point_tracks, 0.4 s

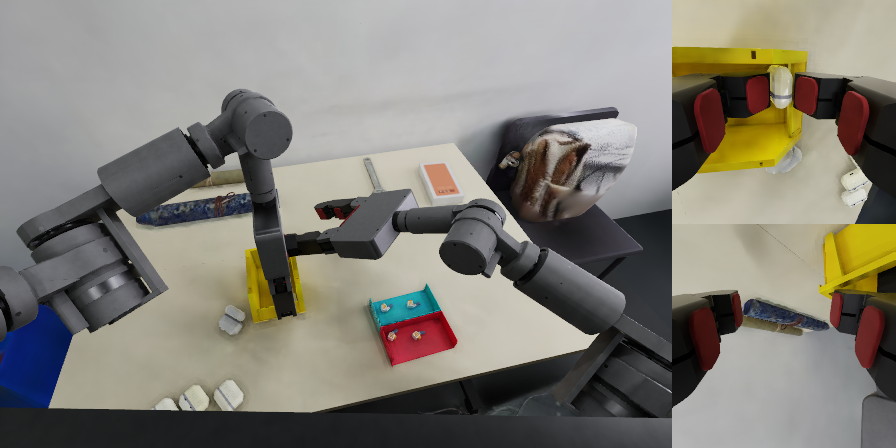R -75 4 826, -69 3 73, -57 59 -57, 106. L -117 180 753, 4 77 64, 18 62 -76, 8. Base. Camera 1455, -1 -67 -74
0: (339.0, 224.1, 0.739)
1: (321.4, 211.7, 0.862)
2: (291.0, 240.8, 0.791)
10: (278.5, 265.6, 0.676)
11: (286.6, 305.6, 0.742)
12: (285.8, 295.9, 0.764)
base: (0.000, 0.000, 0.000)

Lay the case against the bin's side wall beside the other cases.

0: (339.2, 224.5, 0.740)
1: (322.0, 212.3, 0.863)
2: (292.2, 242.5, 0.793)
10: (278.3, 264.2, 0.673)
11: (286.3, 302.9, 0.742)
12: (285.8, 296.1, 0.757)
